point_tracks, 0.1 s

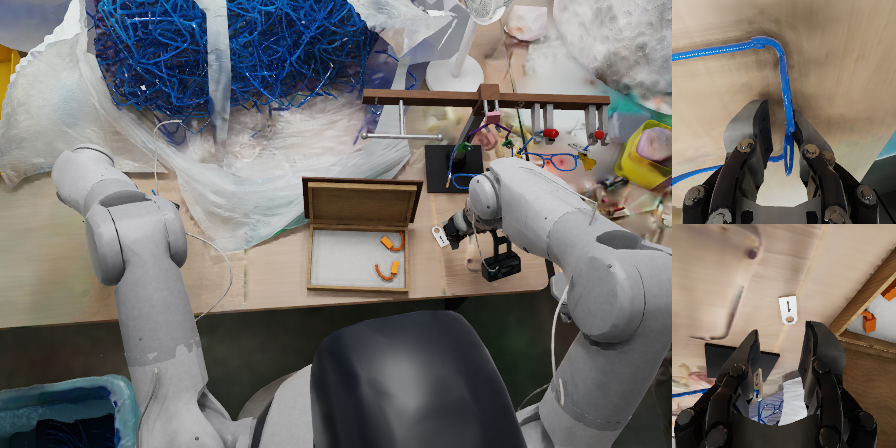R 249 20 1123, -9 31 95, -94 28 -19, 36. L -436 45 1178, 1 53 85, 0 85 -53, 17. Camera 1144, 0 -34 -94
0: (479.1, 214.5, 1.009)
1: (471.5, 230.0, 1.128)
2: (446.5, 237.9, 1.117)
10: (110.9, 214.7, 1.077)
11: (129.1, 252.8, 1.169)
12: (132.5, 237.9, 1.188)

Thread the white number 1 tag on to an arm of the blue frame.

0: (472.2, 211.4, 1.014)
1: (467.2, 227.7, 1.132)
2: (442.6, 237.0, 1.122)
10: (110.9, 214.6, 1.076)
11: (129.9, 249.3, 1.173)
12: (131.8, 241.1, 1.184)
